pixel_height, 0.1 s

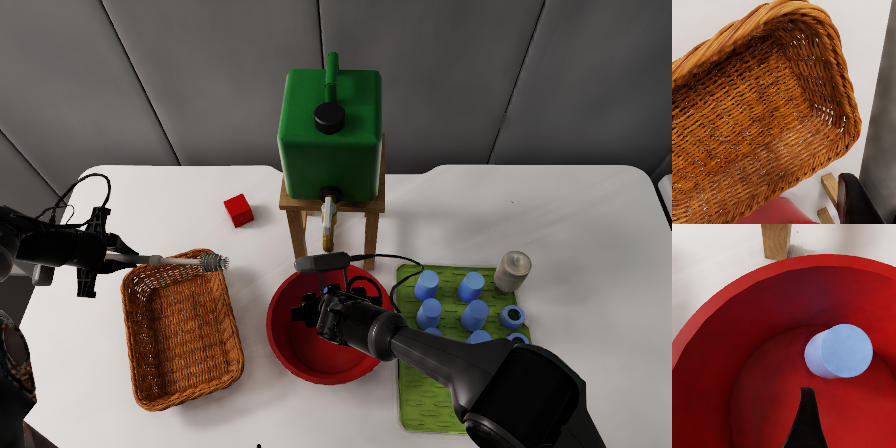R -21 792 341, -7 87 49, 99 0 14, 55. L -373 726 396, 39 88 28, 7 -33 94, 14. Camera 896, -2 84 54, 100 2 0

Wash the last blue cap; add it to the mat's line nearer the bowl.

R334301075500500500501 L129259170500500500486
